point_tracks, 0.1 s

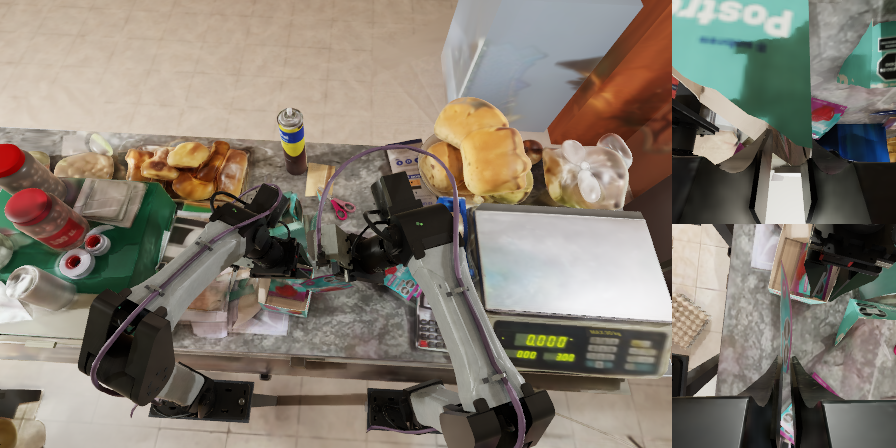R 14 95 693, -70 35 62, -10 -91 41, 6. L -70 104 821, 32 45 83, 13 -89 44, 22. Camera 894, 1 -43 -90
0: (395.3, 255.8, 0.619)
1: (344.3, 282.3, 0.688)
2: (342.8, 268.6, 0.699)
10: (280.0, 249.9, 0.721)
11: (305.8, 262.8, 0.830)
12: (302.6, 280.7, 0.812)

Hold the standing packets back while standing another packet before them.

0: (407.0, 261.4, 0.616)
1: (347.8, 283.4, 0.674)
2: (346.9, 272.7, 0.682)
10: (279.9, 249.9, 0.721)
11: (305.6, 262.8, 0.830)
12: (302.5, 280.7, 0.812)
